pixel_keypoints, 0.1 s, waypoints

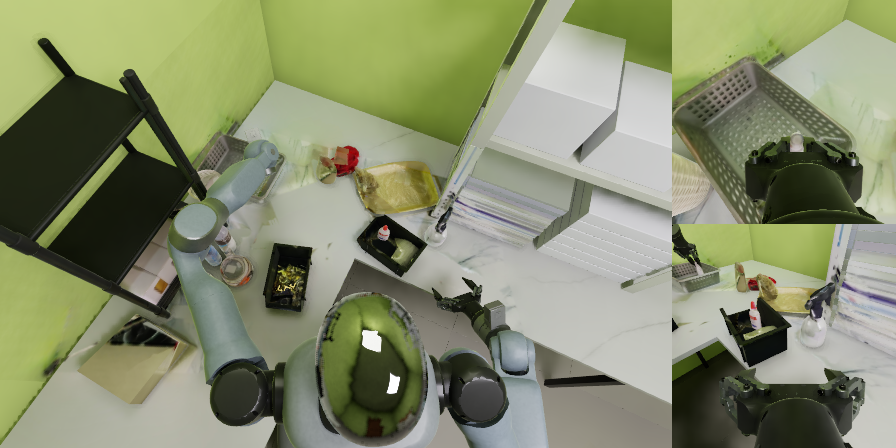R 348 184 1126, -27 -42 87, 95 -28 16, 103. L -283 -232 1341, -21 -11 97, 93 -32 17, 20. Camera 1205, 1 -43 -90

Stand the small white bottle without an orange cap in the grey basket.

L425406508428408506423411508
